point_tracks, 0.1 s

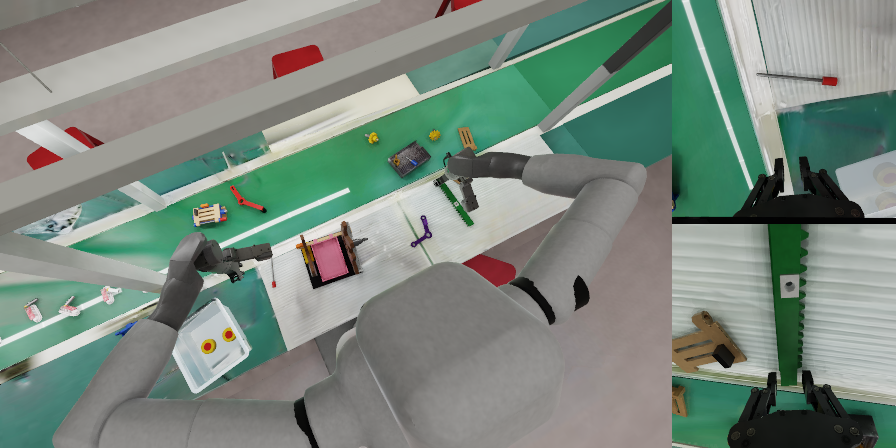R 390 -158 1089, 6 6 100, -86 50 2, 28. L -297 141 913, 5 27 96, 32 91 -27, 18. Camera 1014, 0 -29 -96
0: (452.1, 173.8, 0.970)
1: (447.0, 178.0, 1.089)
2: (435.6, 184.6, 1.090)
10: (224.4, 264.2, 0.797)
11: (241.7, 275.5, 0.907)
12: (238.9, 263.8, 0.918)

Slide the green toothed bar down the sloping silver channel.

0: (451.7, 174.3, 0.974)
1: (446.7, 178.4, 1.093)
2: (435.2, 185.1, 1.094)
10: (224.4, 264.3, 0.797)
11: (241.7, 275.4, 0.907)
12: (238.8, 264.0, 0.918)
